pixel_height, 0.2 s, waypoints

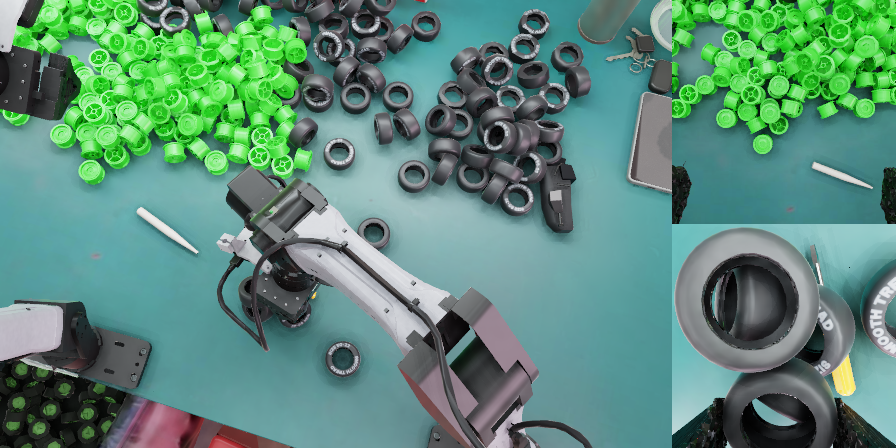R -63 874 156, -12 97 -23, 51 25 82, 51. L -343 637 368, 12 89 45, 96 0 -27, 94. Camera 936, 0 96 29, 100 0 0

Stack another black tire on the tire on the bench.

R292298073501500499490
